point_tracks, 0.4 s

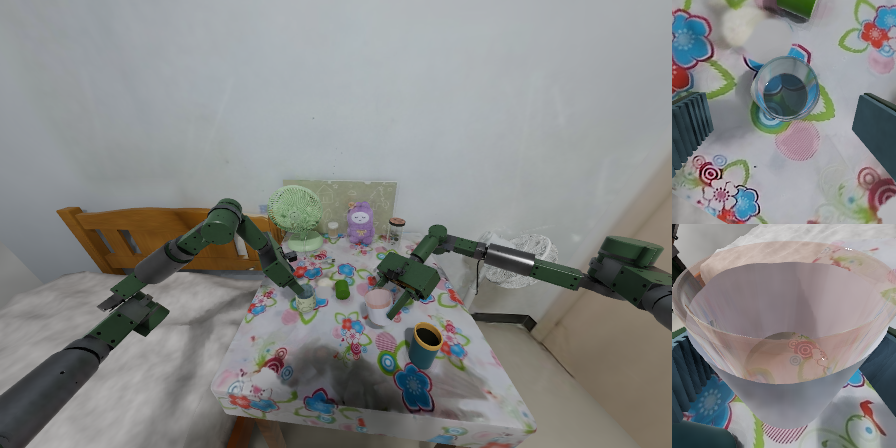R 118 215 498, -69 67 -28, -51 -17 84, 72. L -128 171 579, 37 71 60, 46 41 -78, 86. Base. Camera 548, 0 -88 -47
0: (406.9, 271.5, 0.532)
1: (393.9, 315.0, 0.460)
2: (369.2, 296.5, 0.537)
10: (271.8, 255.8, 0.507)
11: (299.6, 291.6, 0.537)
12: (289.6, 269.2, 0.620)
base: (0.000, 0.000, 0.000)

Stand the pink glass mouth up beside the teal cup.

0: (387.5, 288.4, 0.536)
1: (375.5, 334.9, 0.465)
2: (353.1, 317.4, 0.508)
base: (0.000, 0.000, 0.001)
